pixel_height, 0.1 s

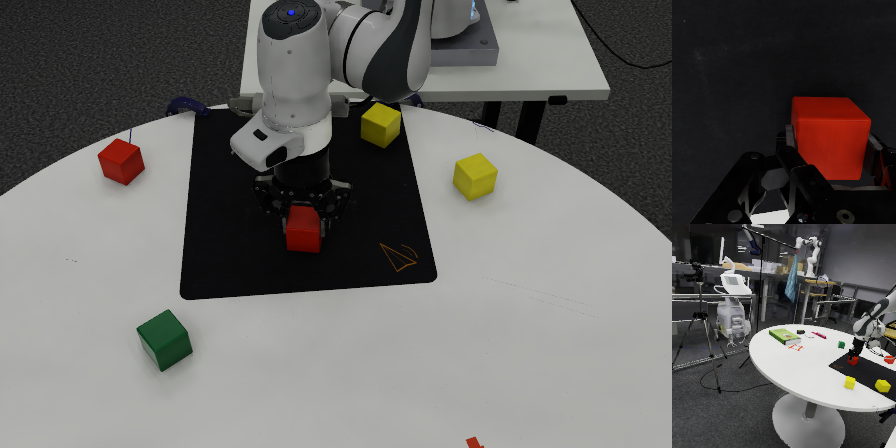R -47 779 717, 0 100 0, 99 0 -12, 50. Camera 810, 0 73 68, 100 0 0

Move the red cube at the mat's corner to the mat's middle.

R303196070500499500460
